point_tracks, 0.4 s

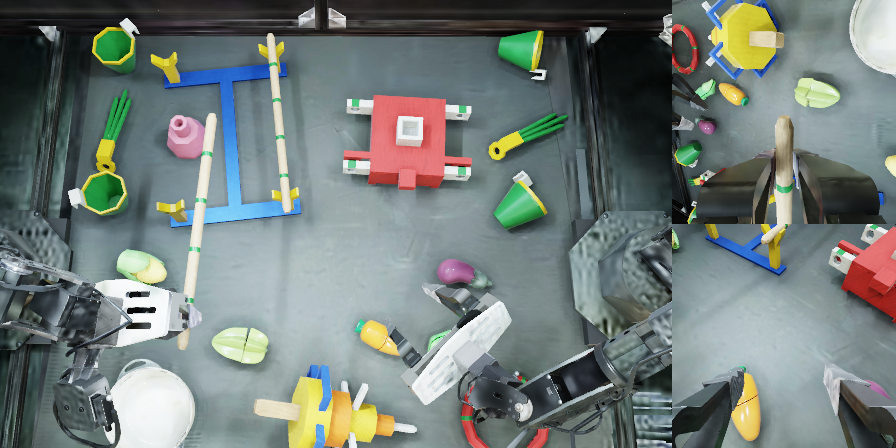R 98 111 810, -49 -35 80, 75 -64 18, 61. L -170 108 698, 47 26 84, -88 7 47, 9. Camera 908, 0 -26 -97
0: (469.9, 355.0, 0.715)
1: (387.5, 328.1, 0.803)
2: (431.6, 287.7, 0.817)
10: (103.9, 302.9, 0.597)
11: (177.6, 318.2, 0.705)
12: (196.9, 318.3, 0.691)

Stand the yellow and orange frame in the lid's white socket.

0: (485.2, 393.2, 0.703)
1: (394.6, 380.3, 0.785)
2: (428.1, 328.1, 0.803)
10: (103.9, 302.9, 0.596)
11: (180.5, 318.2, 0.702)
12: (193.9, 318.2, 0.693)
